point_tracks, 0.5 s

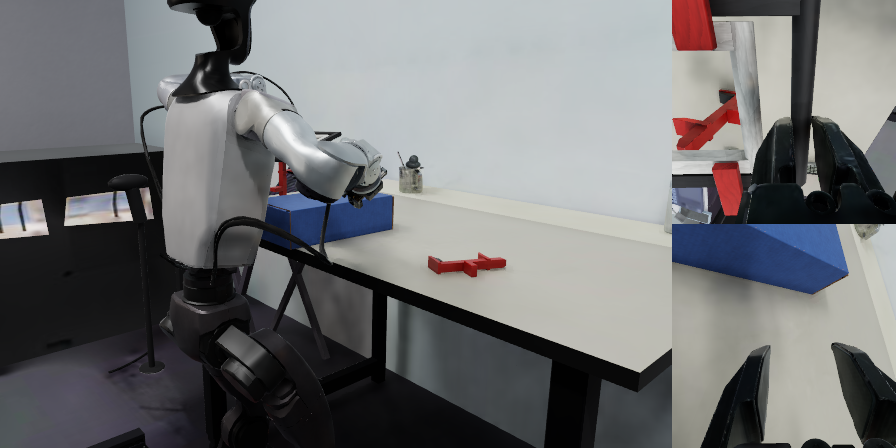R 55 -53 1093, 9 29 95, 67 -72 16, 38. L -170 -167 1417, 15 92 36, -58 38 -72, 12. Camera 317, 0 -97 -23
0: (362.0, 172.4, 0.979)
1: (354.6, 207.0, 1.089)
2: (374.7, 185.3, 1.098)
10: (257.2, 108.0, 1.374)
11: (262.7, 158.2, 1.406)
12: (271.3, 154.5, 1.429)

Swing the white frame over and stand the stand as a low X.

0: (363.6, 165.3, 0.966)
1: (362.2, 199.6, 1.077)
2: (376.8, 173.2, 1.085)
10: (277.0, 105.0, 1.335)
11: (284.8, 156.6, 1.361)
12: (290.5, 154.5, 1.375)
